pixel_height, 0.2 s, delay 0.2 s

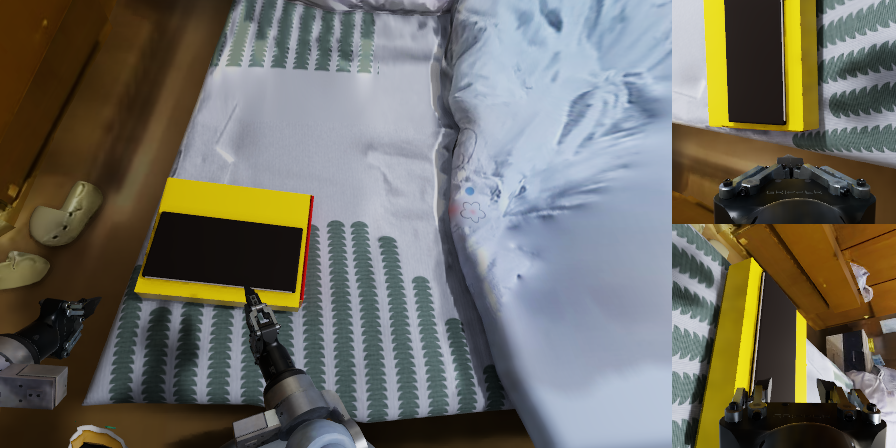R -84 692 130, -42 45 79, 3 -86 51, 49. L -335 688 124, 7 82 57, -10 57 -81, 0. Camera 873, 10 92 38, 99 -11 0

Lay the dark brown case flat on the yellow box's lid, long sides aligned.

done
